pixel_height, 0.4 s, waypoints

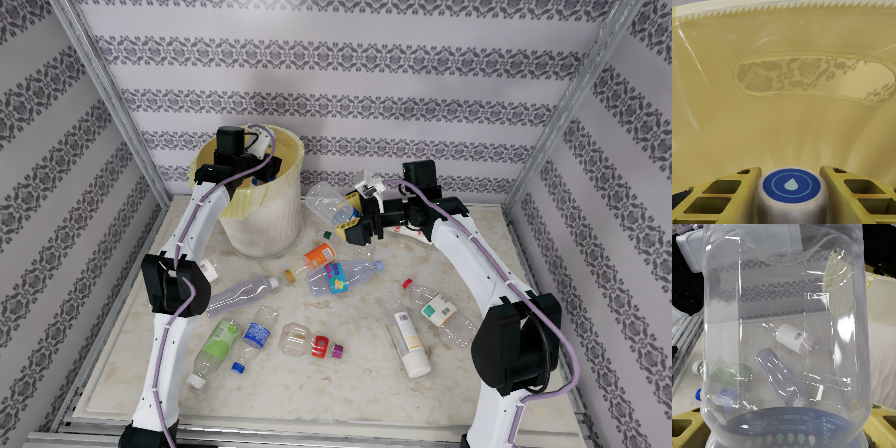R 15 541 474, -97 23 4, 7 11 99, 60. L -173 608 753, 39 44 81, 87 9 -48, 29. Camera 848, 1 76 65, 100 -1 0

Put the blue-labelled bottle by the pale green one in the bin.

R340220303498501499459 L275153263506504498479
